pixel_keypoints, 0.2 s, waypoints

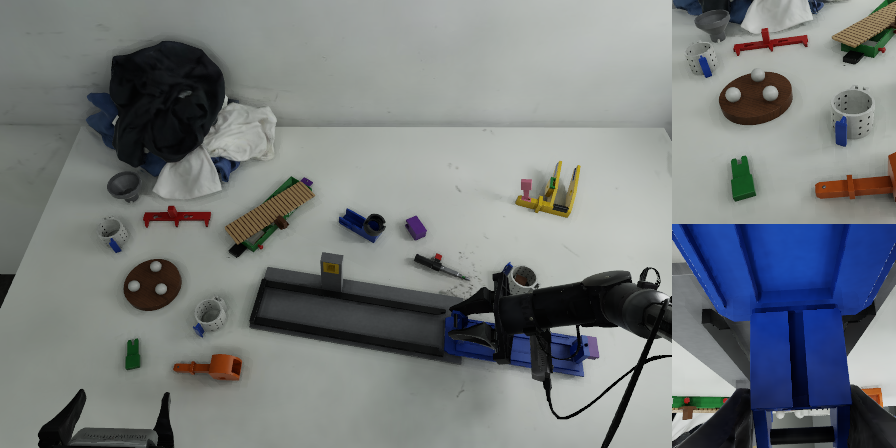R 199 160 757, -77 26 59, -18 79 -58, 34. L -275 232 608, -4 -58 81, 99 8 11, 100. Camera 774, 0 -57 -82

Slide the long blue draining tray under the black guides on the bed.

R687628502614627500613663510 L254887500
